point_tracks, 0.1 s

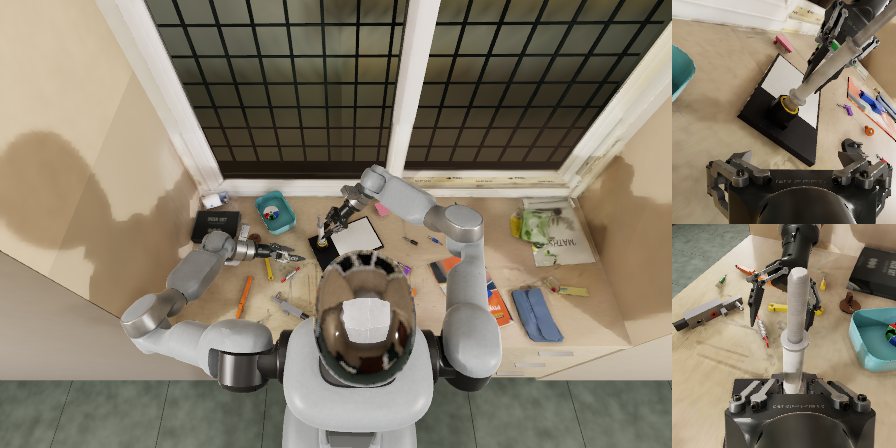R -52 40 1372, -63 61 49, -40 -79 47, 22. L -131 110 1382, 86 12 50, 46 23 -85, 102. Camera 1309, -2 -50 -86
0: (342.5, 214.6, 1.314)
1: (323.8, 239.8, 1.363)
2: (319.4, 230.6, 1.382)
10: (268.9, 251.5, 1.322)
11: (306.7, 259.4, 1.330)
12: (293.9, 249.3, 1.434)

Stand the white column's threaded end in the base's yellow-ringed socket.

0: (342.9, 216.6, 1.316)
1: (323.1, 239.9, 1.369)
2: (319.9, 231.7, 1.386)
10: (269.0, 251.6, 1.322)
11: (306.8, 259.4, 1.330)
12: (294.0, 249.3, 1.434)
